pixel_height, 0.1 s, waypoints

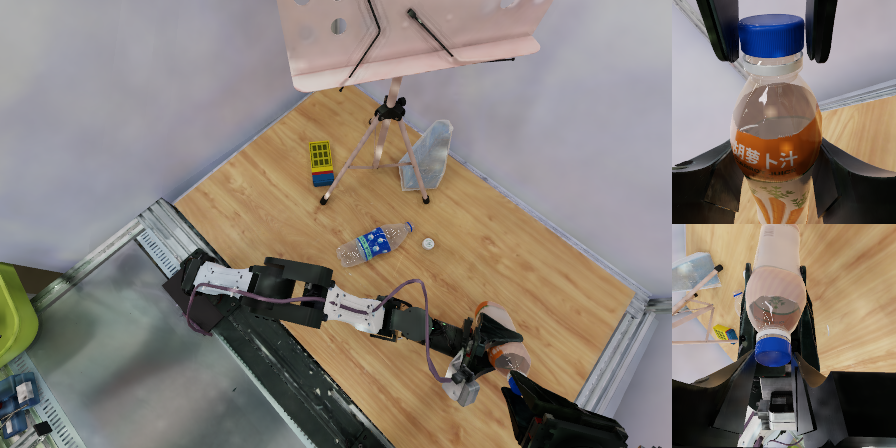R 297 506 -102, 21 79 58, -10 61 -79, 29. L 331 574 -54, 88 -29 -37, -11 63 -77, 52. Camera 750, 0 94 33, 100 0 0

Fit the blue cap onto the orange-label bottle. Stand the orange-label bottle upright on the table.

R525395254499500498471 L513353188497499496460
